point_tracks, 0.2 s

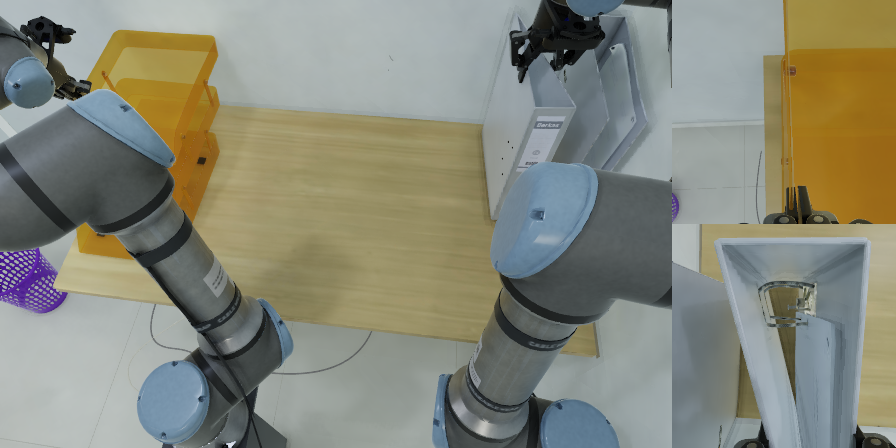R 378 -281 897, 4 51 86, -100 -1 6, 48. L -572 -280 1075, 10 18 98, 99 11 -12, 4. Camera 979, -5 -51 -86
0: (558.0, 20.3, 0.793)
1: (553.4, 75.8, 0.895)
2: (517.0, 76.0, 0.899)
10: (47.5, 75.3, 0.958)
11: (89.3, 101.4, 1.074)
12: (79.3, 100.5, 1.077)

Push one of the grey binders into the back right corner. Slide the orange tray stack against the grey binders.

0: (556.9, 25.9, 0.803)
1: (542.4, 80.5, 0.905)
2: (526.3, 80.1, 0.908)
10: (47.5, 75.2, 0.957)
11: (88.3, 101.2, 1.074)
12: (80.1, 100.5, 1.076)
